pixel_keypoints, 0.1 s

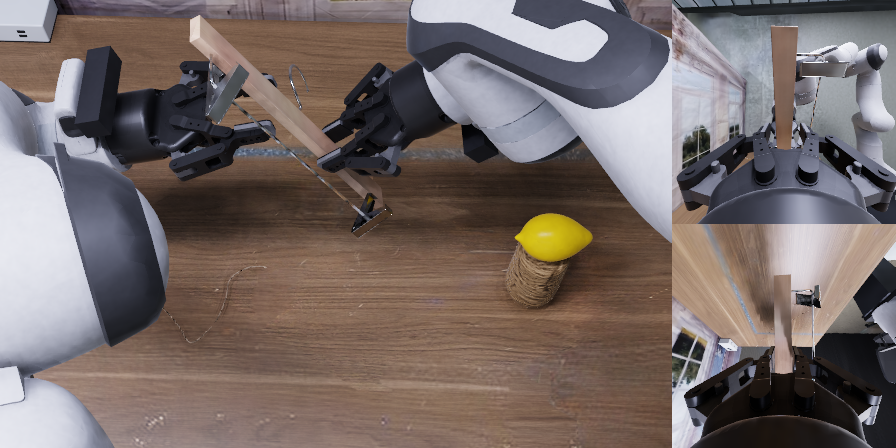R -1 -85 898, -72 33 61, 1 88 -47, 26. L -78 -118 831, 97 -12 -21, 1 88 -47, 47. Camera 1036, 0 -47 -88

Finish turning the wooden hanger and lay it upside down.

R584315500499374493499396507 L317353501424365503427290500
